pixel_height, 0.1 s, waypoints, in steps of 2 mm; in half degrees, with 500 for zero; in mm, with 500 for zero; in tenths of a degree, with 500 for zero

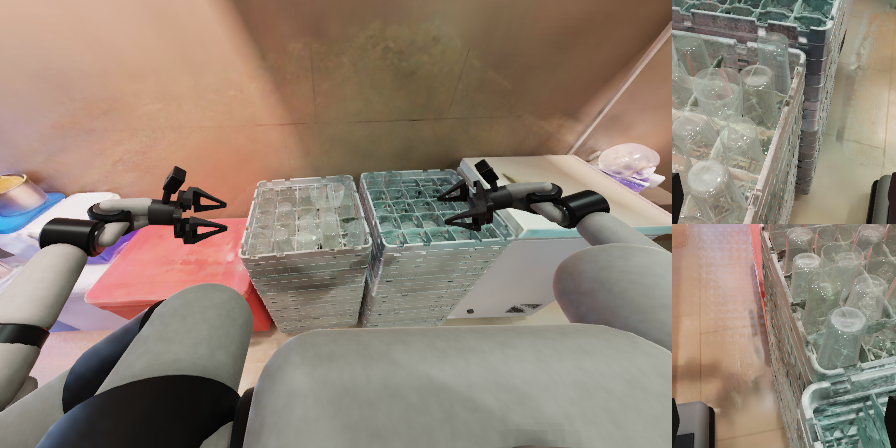R 288 373 420, -91 41 12, 13 0 99, 90. L -285 361 384, 86 40 33, 36 -1 -93, 89. Base. Camera 1410, 0 71 70, 100 0 0

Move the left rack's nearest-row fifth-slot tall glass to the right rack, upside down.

R446209519500500500499 L222216524500500500499 B524508499
